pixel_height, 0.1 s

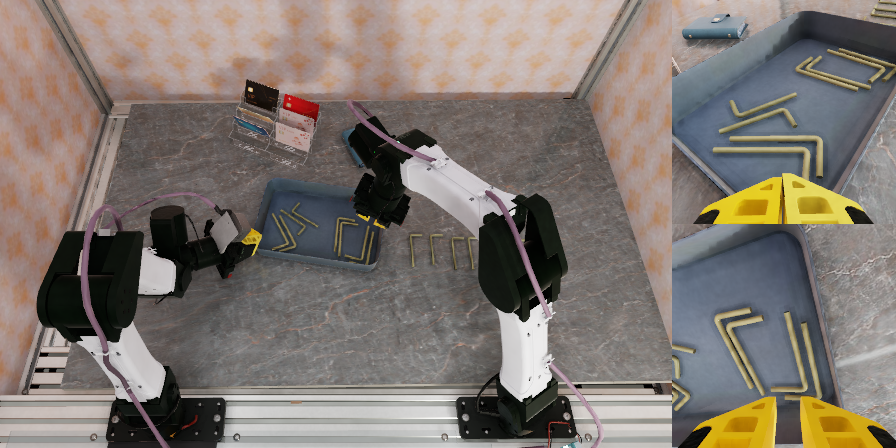R 71 858 508, -14 98 11, 89 17 -42, 12. L -164 897 484, 80 36 48, 49 6 -87, 0. Camera 952, 0 87 50, 100 0 0

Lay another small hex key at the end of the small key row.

R334210101503521504501 L254246037490497503500
